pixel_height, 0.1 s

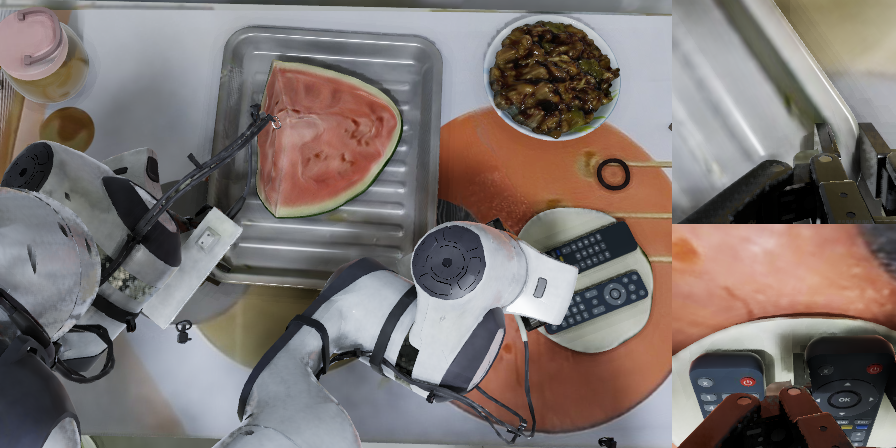R 243 1076 245, 41 90 17, -37 -1 93, 42. L -152 1069 250, 39 92 -6, -60 20 -77, 18. Camera 1100, 0 96 28, 100 0 0

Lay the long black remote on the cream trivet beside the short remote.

R528276024500500500460 L214272028500500501483
